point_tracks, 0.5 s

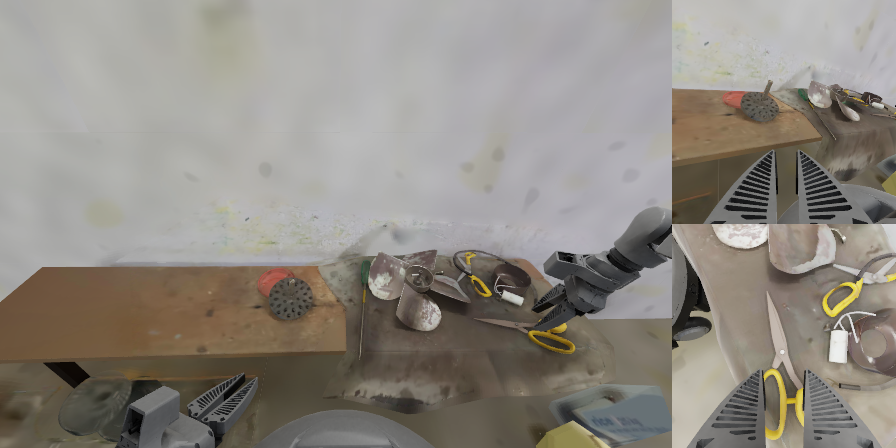R 545 250 725, -19 71 67, 44 -55 71, 52. L -180 318 539, 41 -9 91, 91 3 -41, 25. Base. Camera 690, 1 -81 -58
0: (574.9, 293.2, 0.644)
1: (540.8, 328.5, 0.700)
2: (538.3, 307.1, 0.751)
10: (191.5, 430.9, 0.430)
11: (254.6, 387.1, 0.530)
12: (237.0, 380.8, 0.548)
base: (0.000, 0.000, 0.000)

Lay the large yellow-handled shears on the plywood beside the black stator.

0: (569.8, 291.3, 0.653)
1: (553.3, 332.6, 0.697)
2: (539.2, 308.5, 0.755)
10: (191.4, 430.9, 0.430)
11: (254.6, 387.1, 0.530)
12: (236.7, 380.7, 0.549)
base: (0.000, 0.000, 0.001)
